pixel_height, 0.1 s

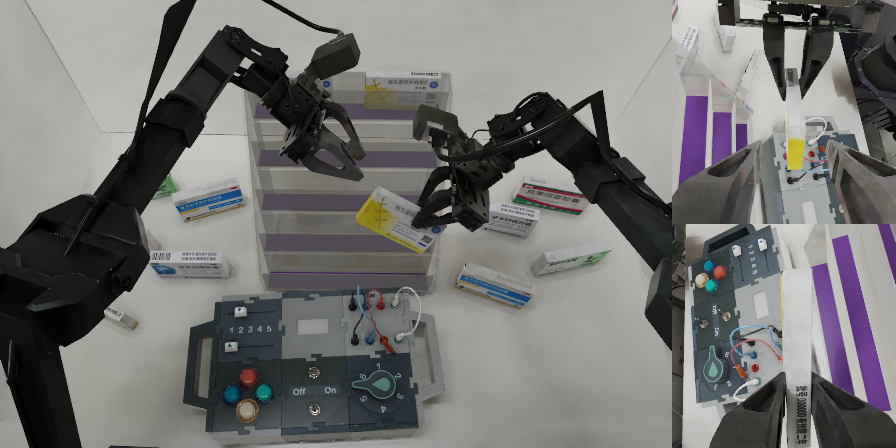R 115 598 351, -62 76 -18, 13 33 93, 12. L 22 529 393, 73 60 -33, -14 -34 -93, 42. Camera 862, 0 87 50, 100 0 0

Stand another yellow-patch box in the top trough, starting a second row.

R414208279502500503495 L355163333500500500501
